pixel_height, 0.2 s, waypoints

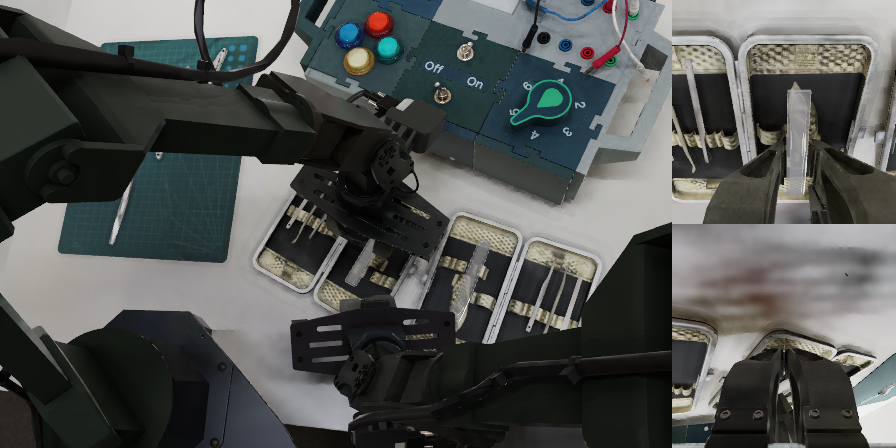R -101 696 121, -24 87 44, -97 -22 -8, 0. L -89 681 187, -9 99 -14, 86 0 -52, 13. Camera 712, -18 94 29, 98 18 0

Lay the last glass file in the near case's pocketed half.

R369310009500500498500 L377244028501501500496
